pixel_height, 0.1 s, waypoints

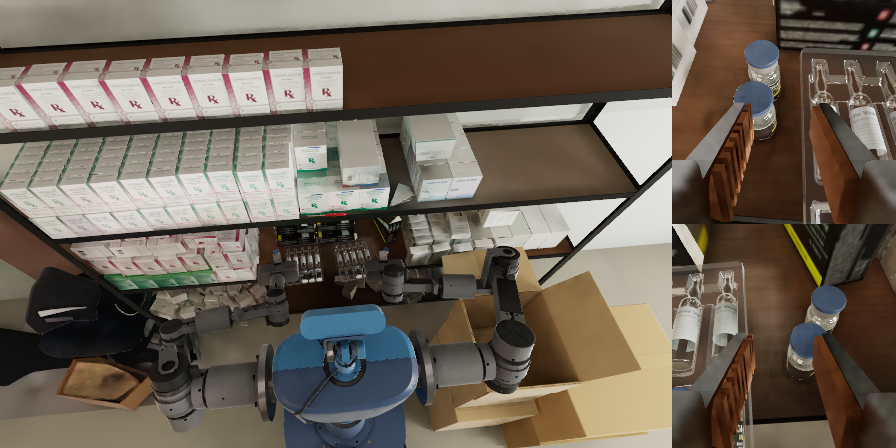R 154 1204 653, -2 63 78, 100 -1 3, 25. L -230 1204 640, -12 66 74, 99 0 16, 24. Camera 1278, -1 83 56, 100 1 0

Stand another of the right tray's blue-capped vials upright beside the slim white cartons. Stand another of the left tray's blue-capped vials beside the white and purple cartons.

R379259076496499500497 L282262075495501499499
